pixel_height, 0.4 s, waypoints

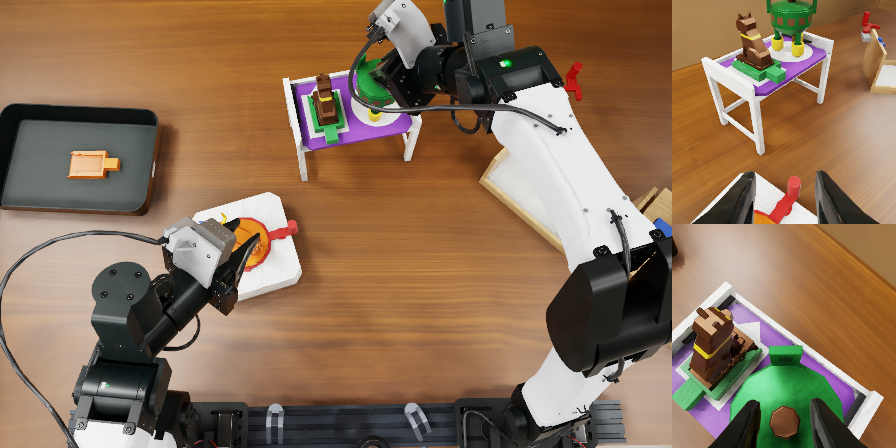R 64 676 436, -56 69 46, 63 -1 77, 27. L -121 703 209, 57 30 77, 80 1 -60, 31. Camera 903, 0 95 30, 100 0 0

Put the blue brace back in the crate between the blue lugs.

R385070227501500500501 L243235200500500500499
